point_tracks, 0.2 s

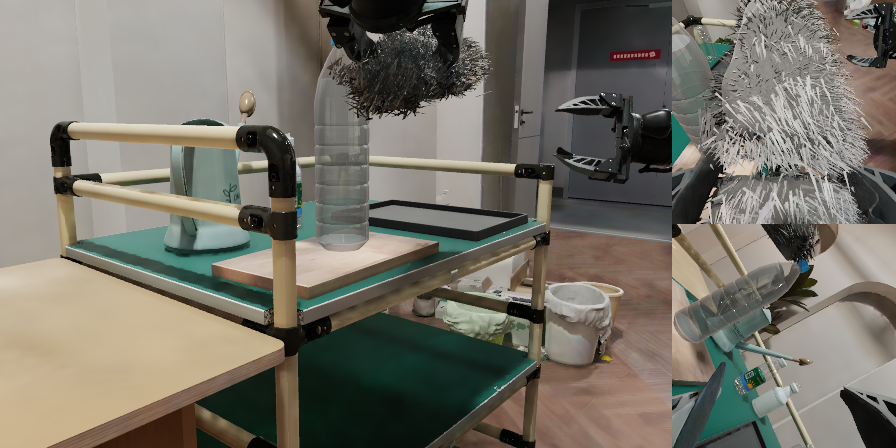R 366 -149 939, -98 -14 16, 18 -94 28, 86. L 78 -177 646, 31 42 85, 91 11 -39, 79. Camera 262, 0 -98 -19
0: (641.5, 140.3, 0.920)
1: (560.5, 161.9, 0.924)
2: (564.8, 103.0, 0.954)
10: (379.7, -19.4, 0.544)
11: (450.5, 64.7, 0.627)
12: (365.1, 64.7, 0.666)

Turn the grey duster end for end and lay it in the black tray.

0: (646.2, 132.9, 0.916)
1: (565.7, 156.9, 0.919)
2: (569.2, 95.3, 0.941)
10: (393.6, -9.6, 0.571)
11: (445.7, 70.0, 0.658)
12: (397.1, 69.5, 0.684)
